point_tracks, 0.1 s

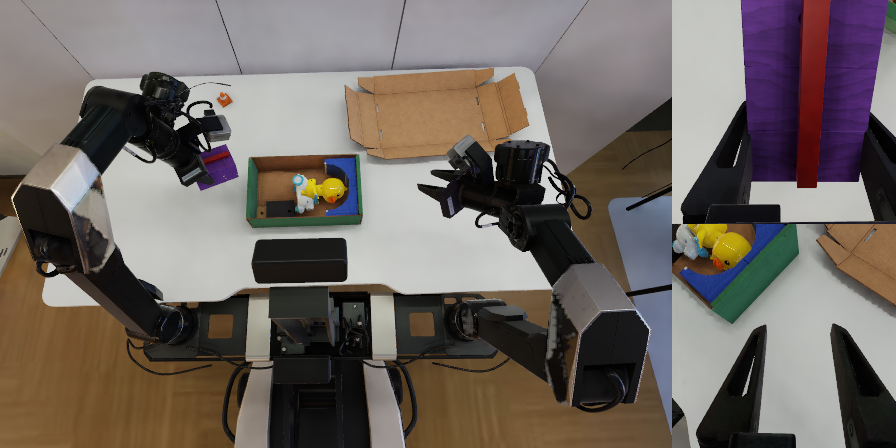R 181 -83 710, -61 -31 73, 72 -61 34, 41. L -270 -113 764, 19 20 96, 46 85 -26, 54. Camera 820, 0 -31 -95
0: (487.2, 196.4, 0.622)
1: (420.3, 189.8, 0.700)
2: (440.3, 171.7, 0.721)
10: (168.7, 146.2, 0.649)
11: (211.8, 184.1, 0.754)
12: (198.4, 154.9, 0.774)

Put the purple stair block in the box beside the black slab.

0: (487.2, 196.4, 0.622)
1: (420.5, 189.6, 0.700)
2: (440.1, 171.9, 0.720)
10: (190.4, 141.6, 0.654)
11: (225.9, 174.2, 0.763)
12: (222.3, 160.1, 0.773)
